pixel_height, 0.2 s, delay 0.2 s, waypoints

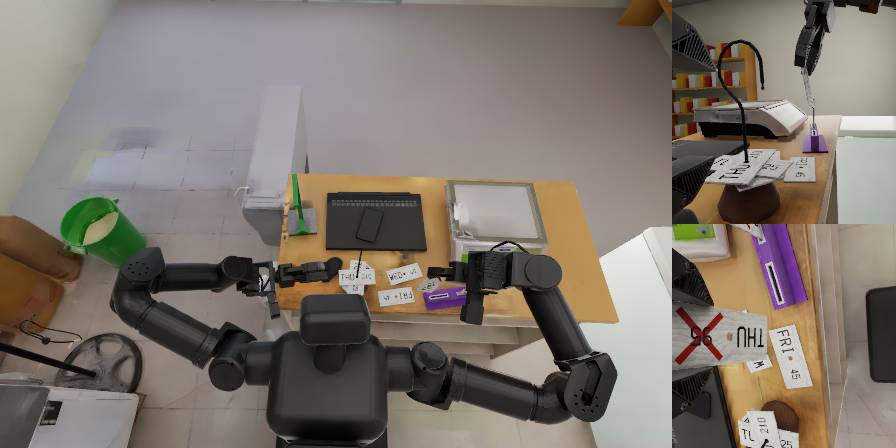R 309 1044 392, -24 91 33, -96 -28 8, 55. L -28 1108 431, 98 12 18, -13 99 4, 76. Camera 1255, 0 88 48, 100 0 0

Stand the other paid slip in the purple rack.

R447284164525478468488 L331274106432493493509
